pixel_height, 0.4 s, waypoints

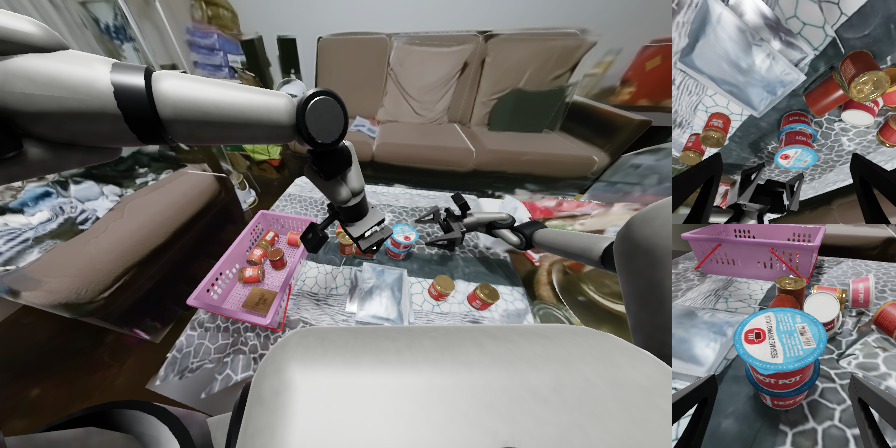R 258 419 391, -96 26 -1, -2 0 100, 89. L 51 309 277, 26 95 16, -51 0 86, 89. Base. Camera 516, -1 70 71, 100 2 0

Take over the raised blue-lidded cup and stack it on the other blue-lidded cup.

R432223130501499500501 L362236207500500500501 B500500500
